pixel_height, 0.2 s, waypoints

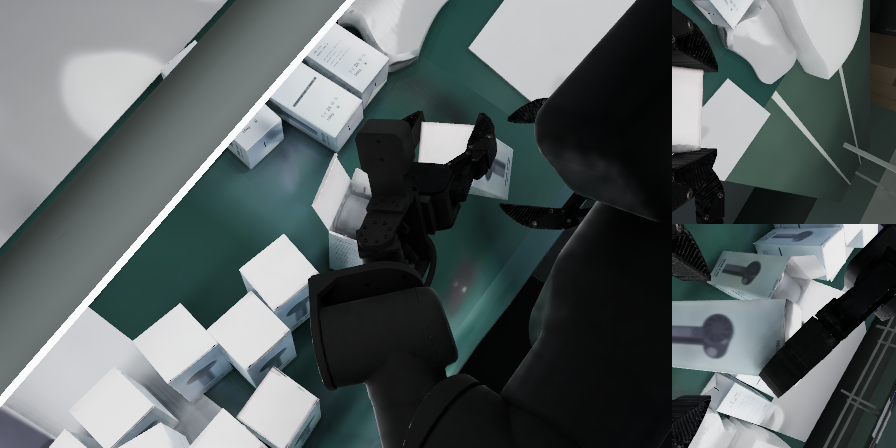R 203 1035 411, -81 53 25, 9 -31 95, 98. L 134 984 440, 36 42 83, 91 -37 -20, 68. Camera 1254, 0 95 31, 100 0 0

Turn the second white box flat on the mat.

R500165207495502503491 L451124270500500500496
